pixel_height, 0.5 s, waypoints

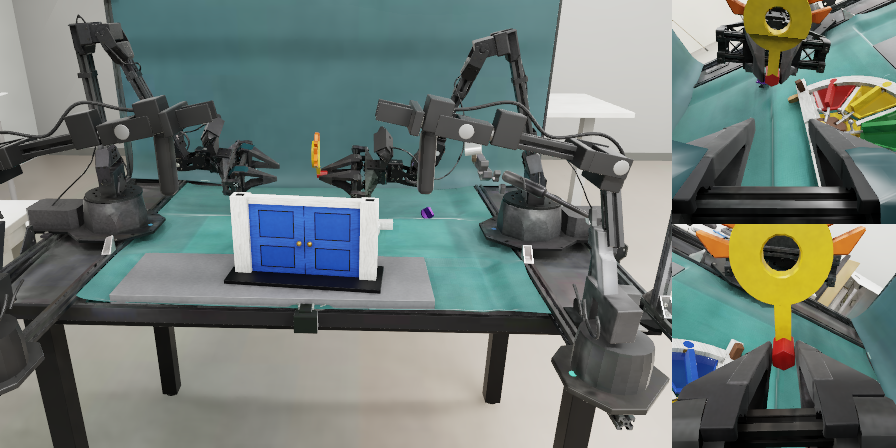R -27 353 1213, -100 0 4, 4 -51 86, 14. L -142 344 1206, 99 10 -4, -8 40 -91, 37. Camera 477, 0 36 93, 100 0 0

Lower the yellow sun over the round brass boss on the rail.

R324176120523501478486 L250202062461483553501
